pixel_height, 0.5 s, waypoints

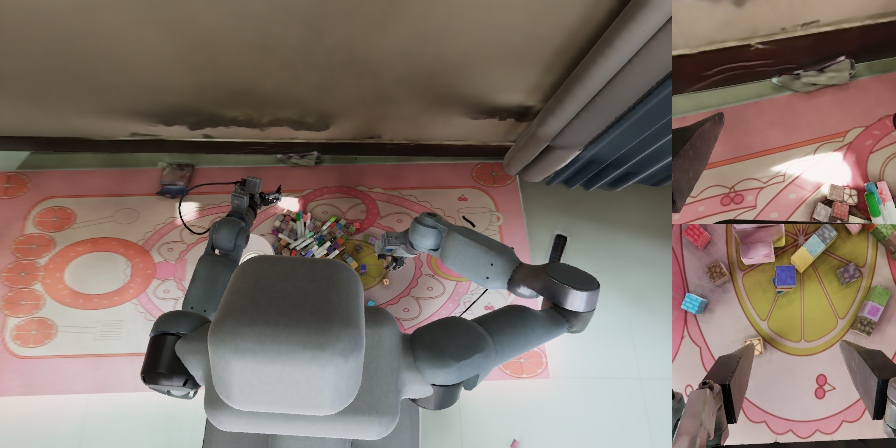R 159 1324 317, -26 97 -1, -5 0 100, 59. L -222 1241 548, 18 60 78, 97 0 -23, 101. Camera 1469, 0 95 31, 100 0 0

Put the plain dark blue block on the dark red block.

done
